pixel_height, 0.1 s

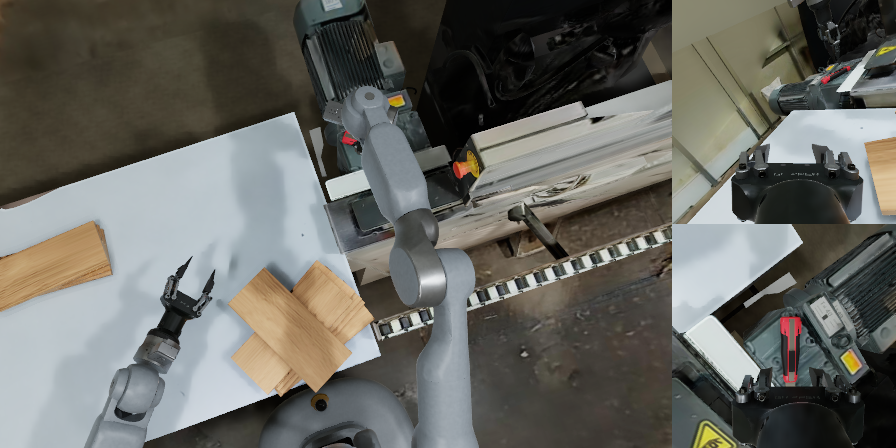R 78 1270 520, 8 97 22, 33 -24 91, 50. L -308 1242 203, 31 31 90, 77 46 -43, 59. Camera 1422, 0 97 24, 100 0 0

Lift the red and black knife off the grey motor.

R369140152500500500499 L201266179500500500501
